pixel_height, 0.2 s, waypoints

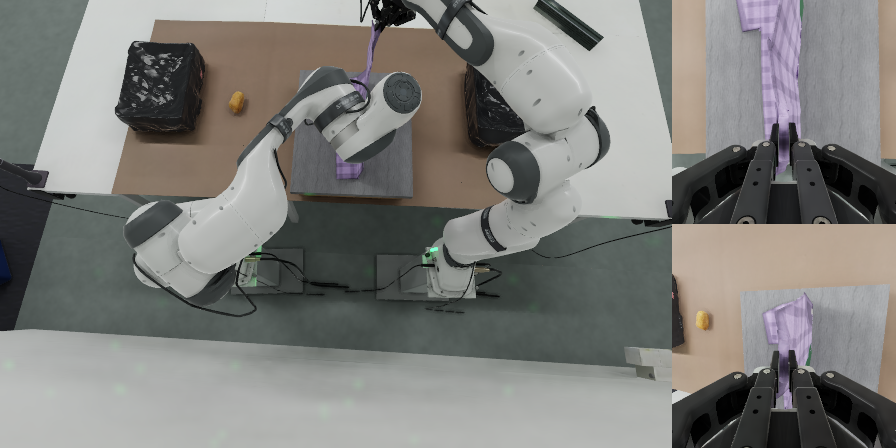R 119 713 749, -33 93 14, 94 34 -4, 11. L 76 779 465, -10 93 35, 99 12 -5, 11. Camera 1101, 0 97 25, 100 0 0

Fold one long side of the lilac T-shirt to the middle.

R385032366503500495489 L377137307495500494489
